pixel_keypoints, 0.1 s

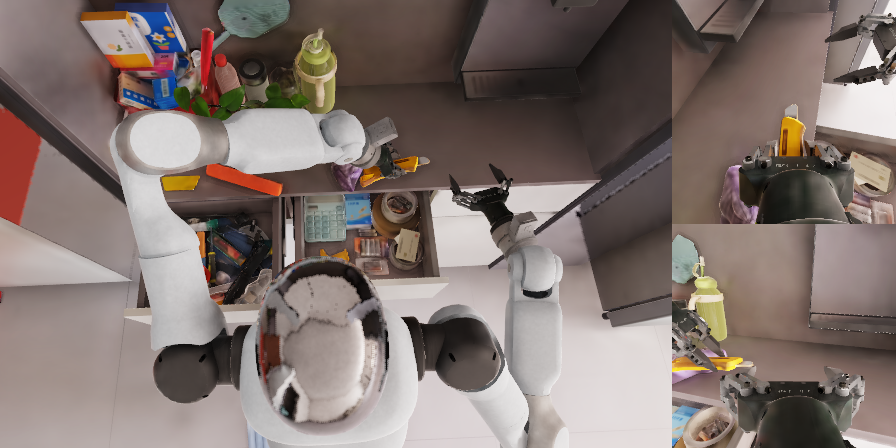R 326 -135 1043, -26 -78 57, 96 -26 9, 102. L 167 -150 1084, 55 6 84, 28 93 -25, 43. Camera 1036, 0 -34 -94

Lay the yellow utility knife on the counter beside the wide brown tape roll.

L555386507578405511575394501
